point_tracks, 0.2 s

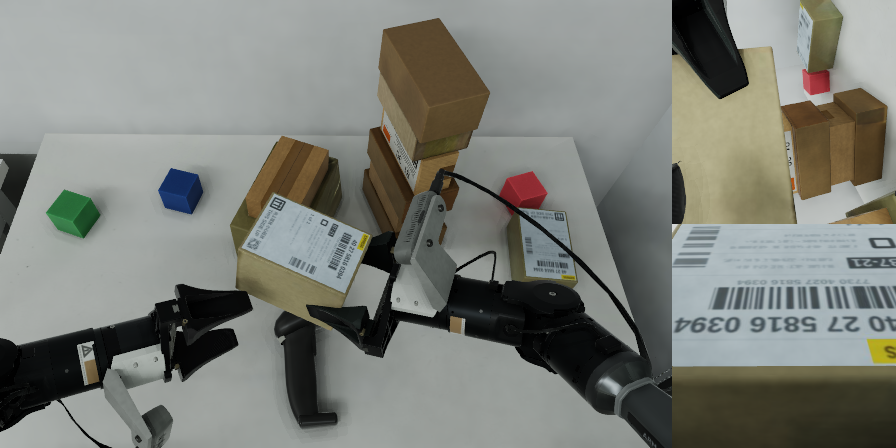R -2 63 605, -92 -13 37, 34 -73 60, 80. L -113 104 583, 88 -18 45, -29 54 79, 92. Camera 779, 3 -55 -83
0: (442.7, 301.2, 0.560)
1: (317.7, 319.1, 0.575)
2: (349.3, 247.2, 0.634)
10: (109.2, 354.6, 0.530)
11: (222.6, 342.1, 0.628)
12: (237.3, 299.0, 0.539)

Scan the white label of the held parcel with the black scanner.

0: (450.3, 310.8, 0.567)
1: (334.4, 305.6, 0.599)
2: (355.2, 264.1, 0.632)
10: (130.6, 365.5, 0.556)
11: (233.7, 362.3, 0.655)
12: (257.4, 323.8, 0.569)
